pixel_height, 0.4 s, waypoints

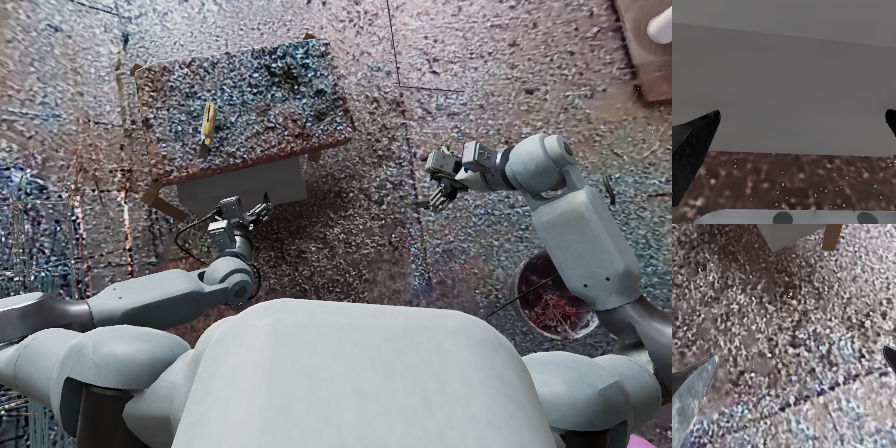R 180 933 264, -53 84 13, 23 0 97, 101. L -225 1064 261, -4 67 74, 97 -16 20, 101. Camera 1202, 0 98 18, 100 0 0

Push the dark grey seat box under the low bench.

R417182269500500500500 L247197140500500500499
